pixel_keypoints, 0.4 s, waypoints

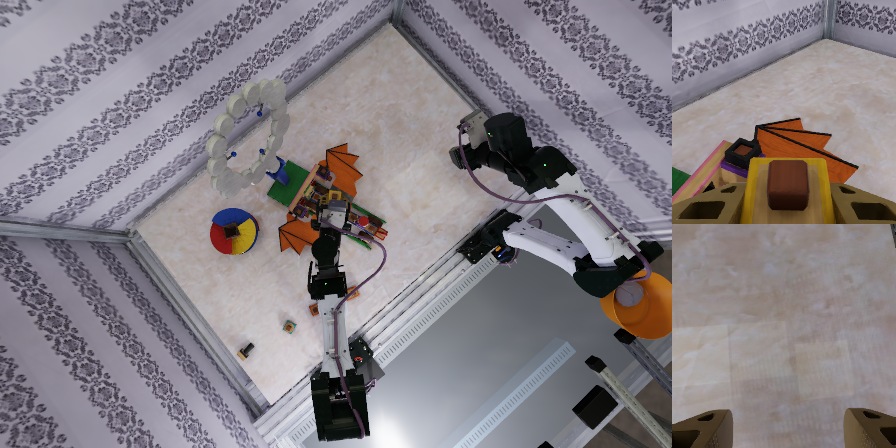R 342 -211 793, -21 -43 88, 84 -54 -6, 48. L -4 -68 778, 10 -93 35, 99 11 1, 31. Camera 950, -1 -11 -99

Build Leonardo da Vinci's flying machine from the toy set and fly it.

L494527496503463500496462501
